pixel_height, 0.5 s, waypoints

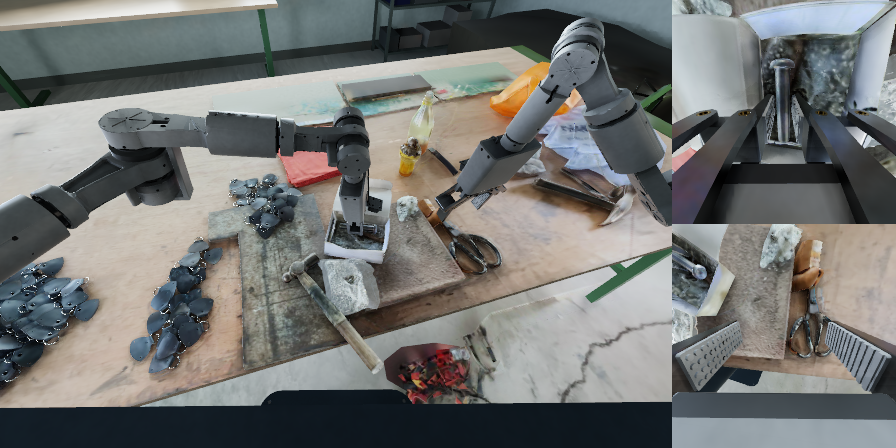R 262 467 424, -7 98 16, 92 0 38, 81. L 53 553 453, 11 98 19, -16 20 -97, 19. Base. Head 0 50. Camera 621, 0 77 64, 100 0 0

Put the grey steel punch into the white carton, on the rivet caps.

R458211154500500500500 L359228060500500500481
